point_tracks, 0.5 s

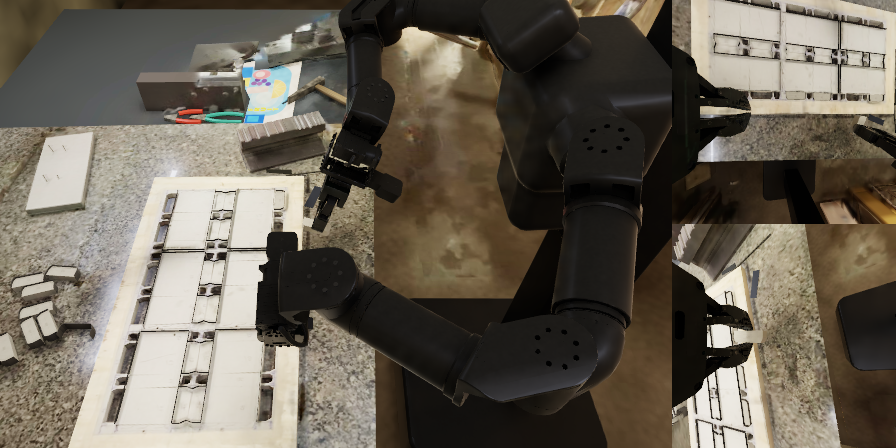R -43 0 1144, -32 58 75, -20 74 -65, 23. L -83 214 890, -1 44 90, 100 -1 2, 5. Camera 931, 0 -66 -75
0: (333.6, 191.8, 1.054)
1: (319.5, 217.4, 1.158)
2: (315.5, 230.9, 1.130)
10: (284.7, 324.5, 0.782)
11: (297.0, 341.4, 0.890)
12: (283.3, 341.6, 0.889)

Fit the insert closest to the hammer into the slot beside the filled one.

0: (318.6, 177.1, 1.077)
1: (299.6, 213.4, 1.156)
2: (304.2, 221.5, 1.139)
10: (284.7, 324.6, 0.782)
11: (296.9, 341.5, 0.890)
12: (283.3, 341.7, 0.889)
